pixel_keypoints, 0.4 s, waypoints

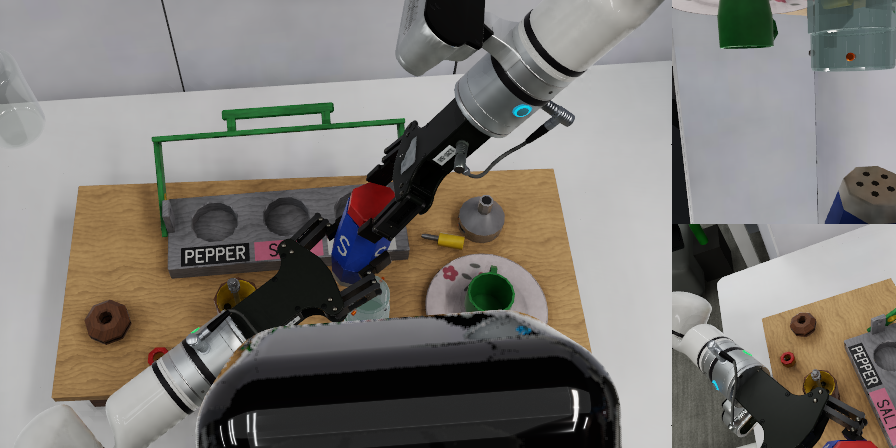R 39 -21 736, -54 50 68, 14 -74 65, 60. L 21 20 786, 79 -60 13, -59 -70 40, 48. Camera 971, 0 -50 -87

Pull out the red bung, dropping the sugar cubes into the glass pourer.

R627350505539482530541455479 L420650500515519489530546512
